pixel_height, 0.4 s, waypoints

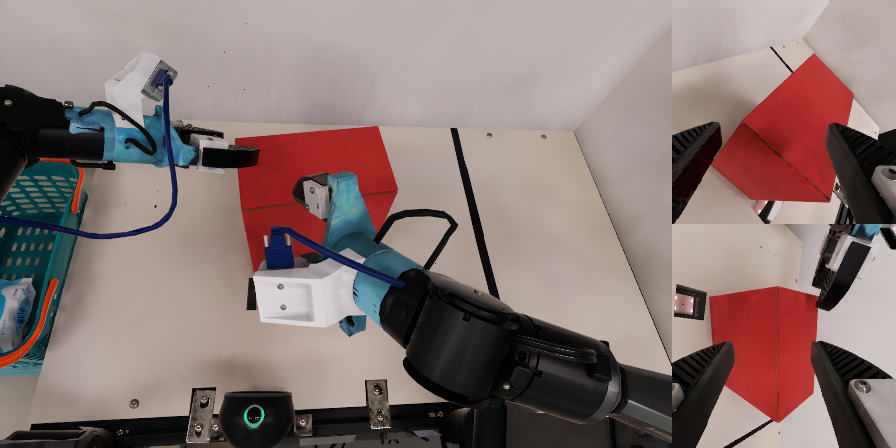R 12 415 216, -39 65 65, -16 -75 65, 69. L -98 453 358, 81 47 35, 57 -52 -64, 90. Camera 711, 9 88 47, 99 -10 0

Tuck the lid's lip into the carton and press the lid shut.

R307229298500499501501 L195125304511486498499
